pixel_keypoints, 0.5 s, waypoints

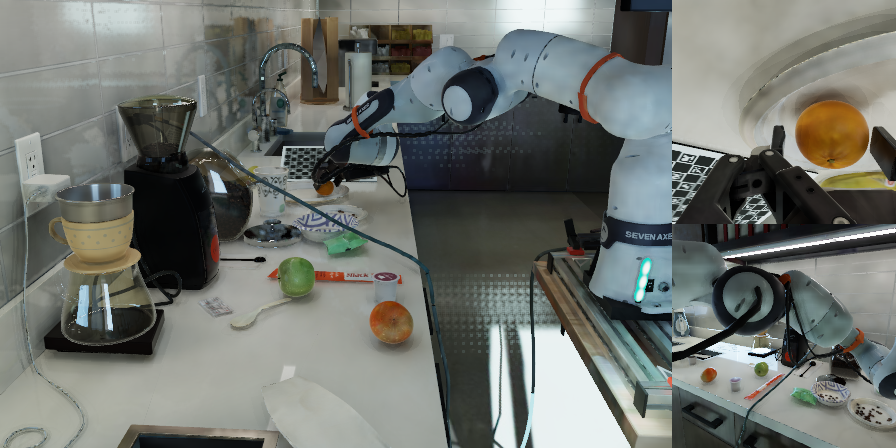R -27 -110 1905, -39 57 73, -80 18 -57, 67. Camera 490, 0 -96 -30

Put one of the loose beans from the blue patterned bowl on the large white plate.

R515353471509399468489408466
